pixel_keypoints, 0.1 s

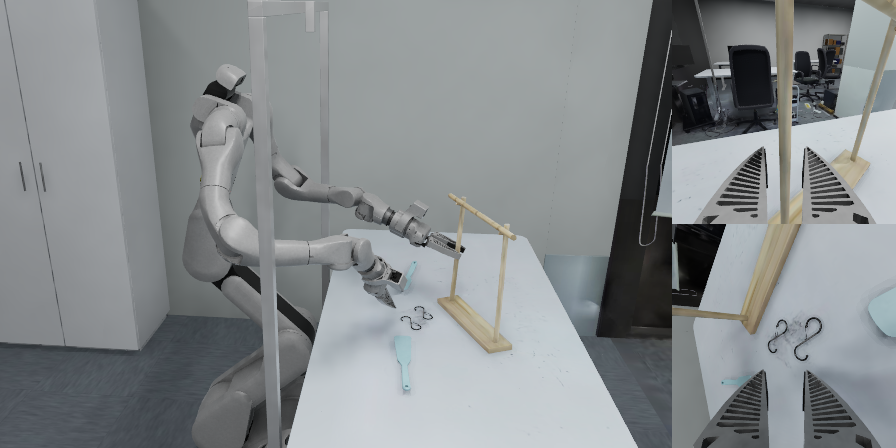R 186 228 1888, 41 48 77, -42 85 -31, 49. L 398 91 1967, 86 45 -23, -39 31 -87, 49. Base. Camera 955, 0 -94 -34

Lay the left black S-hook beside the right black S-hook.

R546579496564586497555619495 L585511501615542498621529503 B500500500
